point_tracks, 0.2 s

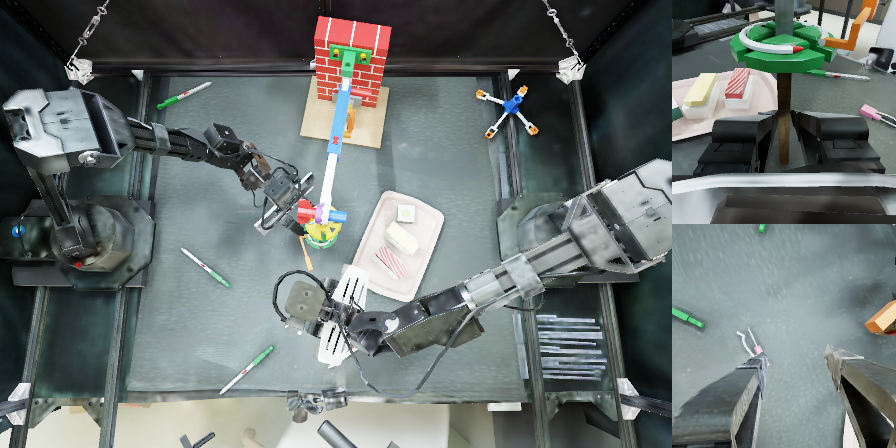R -42 137 702, -58 -5 82, 33 -93 18, 36. L -33 26 808, 68 72 15, -70 69 -18, 10. Camera 877, 1 -23 -97
0: (354.2, 319.2, 0.604)
1: (306.6, 318.2, 0.697)
2: (317.6, 287.5, 0.707)
10: (277.8, 193.0, 0.790)
11: (314.3, 241.9, 0.805)
12: (324.8, 231.6, 0.811)

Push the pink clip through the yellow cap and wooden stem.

0: (358.4, 320.7, 0.645)
1: (308.4, 327.8, 0.728)
2: (314.1, 294.5, 0.739)
10: (278.9, 190.3, 0.789)
11: (318.2, 236.7, 0.805)
12: (325.0, 229.6, 0.808)
